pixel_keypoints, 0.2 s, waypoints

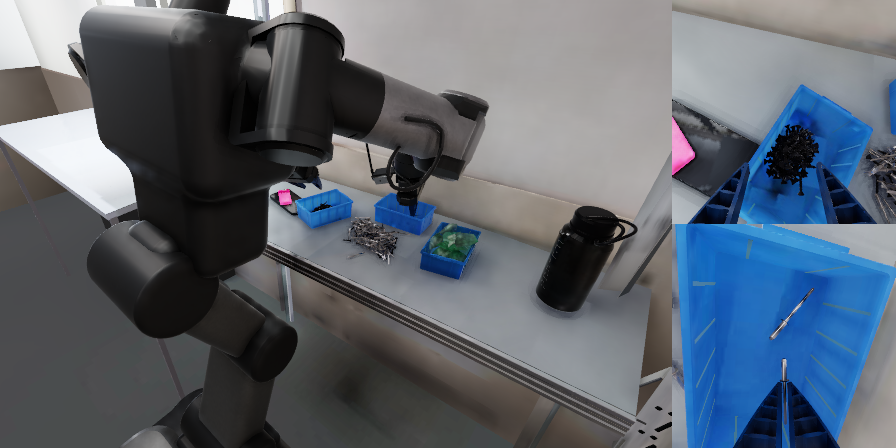R 221 -33 1013, 14 71 69, 40 -68 62, 4. L -70 -105 999, 40 30 87, 89 10 -44, 49. Camera 544, 0 -85 -53

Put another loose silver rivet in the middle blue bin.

R577424484575482482578471488 L454417500487446498464444502
